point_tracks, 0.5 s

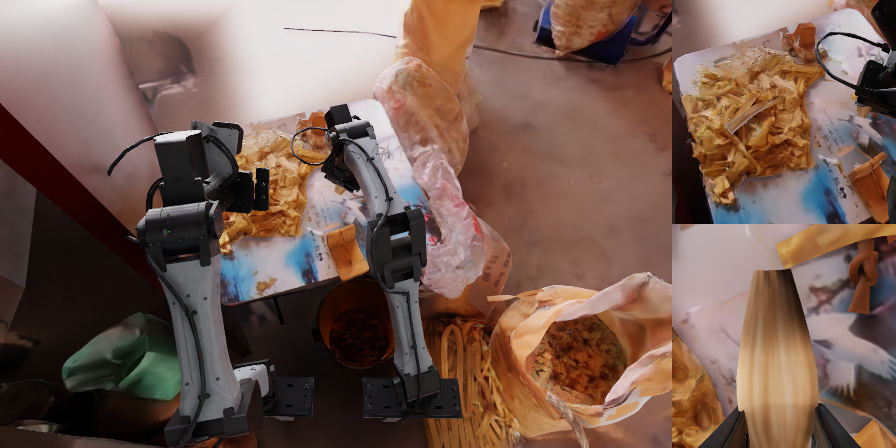R 18 -103 1037, -7 28 96, 87 49 -8, 31. L -172 -83 702, 8 -37 92, 99 10 -5, 98. Camera 974, 0 -48 -88
0: (347.5, 163.2, 0.922)
1: (334.3, 178.4, 1.039)
2: (351.9, 188.1, 1.035)
10: (209.4, 197.6, 0.591)
11: (269.5, 178.6, 0.699)
12: (201.4, 172.2, 0.705)

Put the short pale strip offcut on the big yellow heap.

0: (289.7, 165.4, 0.916)
1: (277.7, 168.3, 1.030)
2: (290.7, 181.7, 1.036)
10: (209.3, 197.6, 0.591)
11: (269.4, 178.6, 0.699)
12: (201.3, 172.2, 0.705)
